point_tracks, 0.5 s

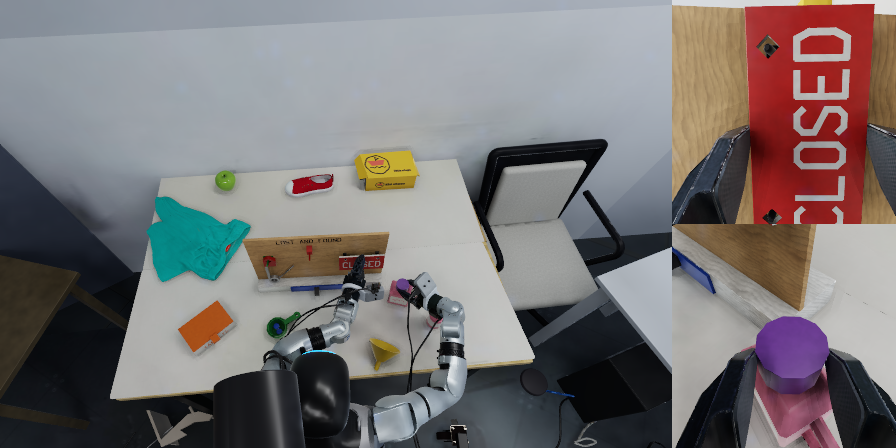R 209 191 1151, -64 -29 71, 70 -60 39, 37. L 77 119 1124, 32 -71 63, 3 67 74, 63. Camera 1177, -1 -55 -84
0: (437.5, 304.0, 1.065)
1: (398.7, 293.0, 1.140)
2: (410.7, 280.5, 1.162)
10: (349.9, 297.8, 1.048)
11: (361.5, 272.2, 1.154)
12: (362.1, 255.7, 1.093)

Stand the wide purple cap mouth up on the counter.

0: (440.3, 298.9, 1.032)
1: (401.3, 286.4, 1.108)
2: (411.0, 276.2, 1.126)
10: (349.5, 295.4, 1.054)
11: (360.7, 271.5, 1.166)
12: (361.5, 251.8, 1.093)
